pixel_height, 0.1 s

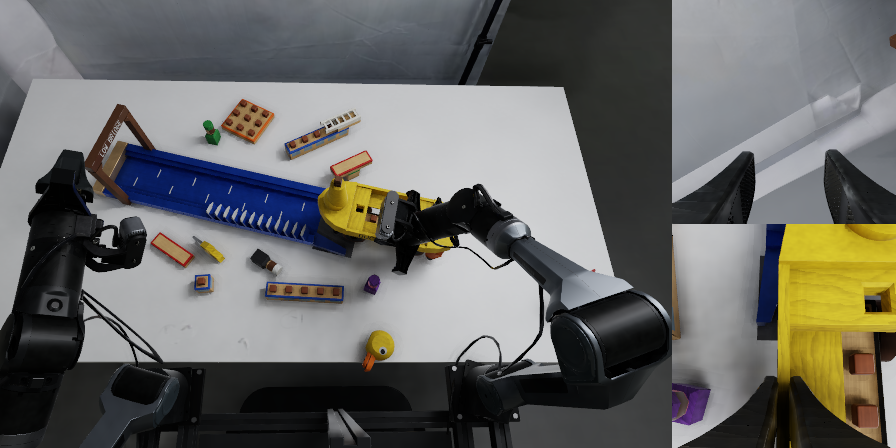R 108 753 283, -53 84 12, 23 0 97, 6. L -324 459 259, -18 14 97, -45 87 -21, 38. Camera 851, 2 92 38, 100 -2 0

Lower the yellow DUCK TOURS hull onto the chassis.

R382240090500501500494 L073172392500500500499
